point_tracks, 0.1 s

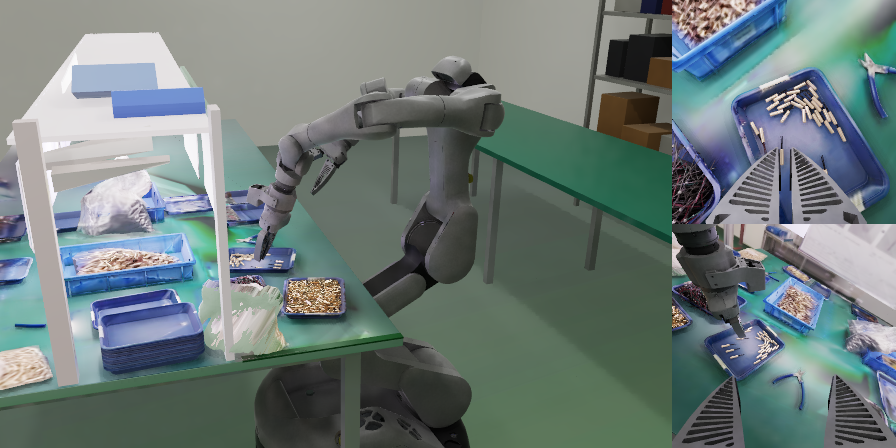R -108 -139 2115, -71 70 -4, -61 -59 53, 119. L -224 94 1985, -33 82 47, 44 -31 84, 13. Camera 812, 0 -94 -34
0: (328.8, 153.4, 2.120)
1: (314.7, 192.4, 2.079)
2: (289.0, 168.0, 2.152)
10: (271.8, 222.5, 1.928)
11: (263.1, 253.8, 1.999)
12: (257.2, 257.7, 1.971)

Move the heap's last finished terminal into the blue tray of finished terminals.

0: (328.8, 153.4, 2.120)
1: (314.8, 192.5, 2.079)
2: (288.9, 167.9, 2.152)
10: (274.2, 208.6, 1.906)
11: (267.4, 239.3, 1.987)
12: (256.6, 246.0, 1.937)
